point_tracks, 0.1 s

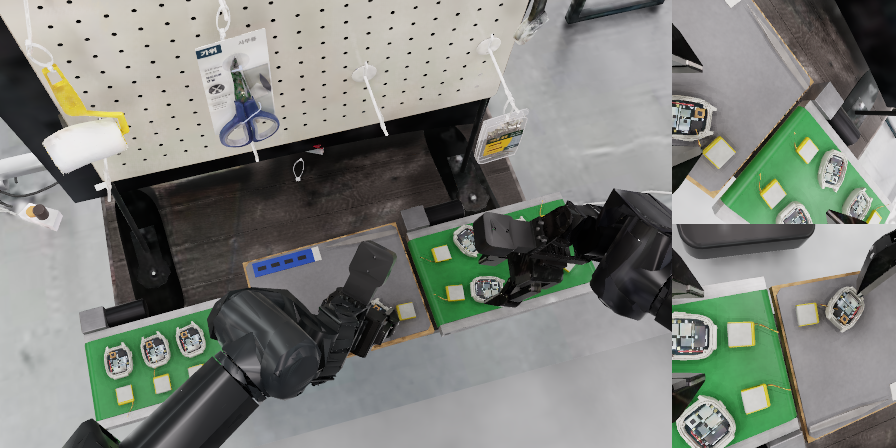R 237 86 1096, -42 40 82, -5 -91 42, 57. L 47 124 1074, 29 -11 95, 87 44 -21, 57. Camera 1198, 0 -42 -91
0: (545.2, 252.0, 0.998)
1: (496.8, 305.4, 1.080)
2: (489.5, 257.6, 1.112)
10: (345.6, 327.6, 0.959)
11: (391.2, 320.0, 1.065)
12: (345.3, 295.7, 1.082)

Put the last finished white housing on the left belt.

0: (545.2, 252.0, 0.998)
1: (496.8, 305.6, 1.080)
2: (489.5, 257.3, 1.112)
10: (355.7, 324.6, 0.964)
11: (401.1, 318.8, 1.069)
12: (356.3, 292.7, 1.086)
